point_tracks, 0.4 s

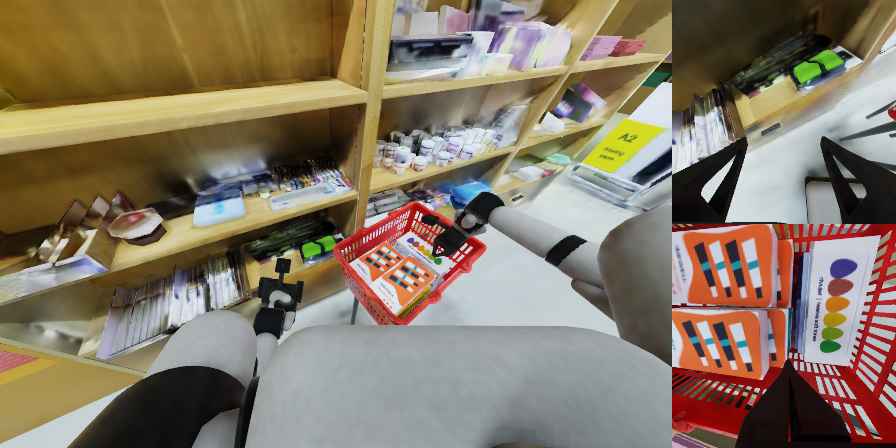R 343 105 685, -23 65 72, 79 -31 53, 0. L -182 203 688, -12 -9 99, 98 14 13, 89. Base. Camera 138, 0 -70 -72
0: (458.6, 232.8, 0.598)
1: (433.6, 255.4, 0.679)
2: (436.5, 253.2, 0.690)
10: (277.8, 298.4, 0.569)
11: (299.6, 284.0, 0.695)
12: (267.6, 280.8, 0.680)
base: (0.000, 0.000, 0.000)

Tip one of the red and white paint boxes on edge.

0: (450.4, 244.0, 0.637)
1: (427.7, 264.2, 0.718)
2: (430.6, 262.0, 0.728)
10: (277.8, 298.3, 0.569)
11: (299.6, 284.1, 0.695)
12: (267.6, 280.9, 0.681)
